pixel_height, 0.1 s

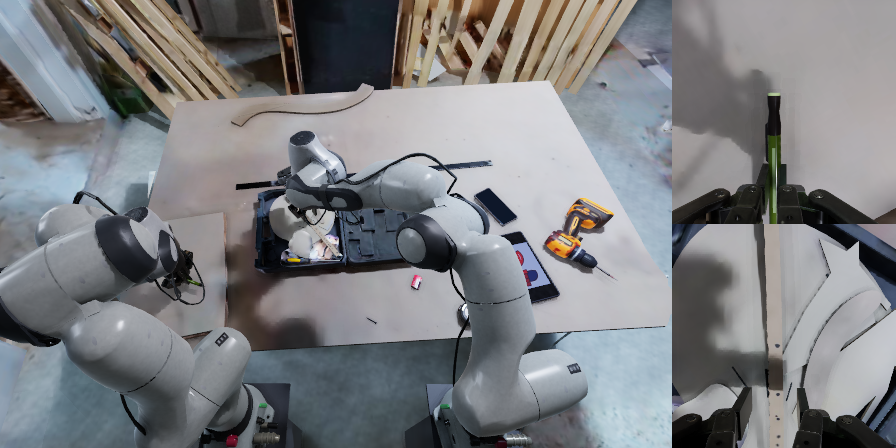R -115 1029 735, -2 100 0, 80 1 59, 40. L -502 1061 510, 1 100 1, 36 -1 93, 10. Camera 1122, -2 83 56, 100 2 0

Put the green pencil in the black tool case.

R329222123497502496509 L204265094499518503491
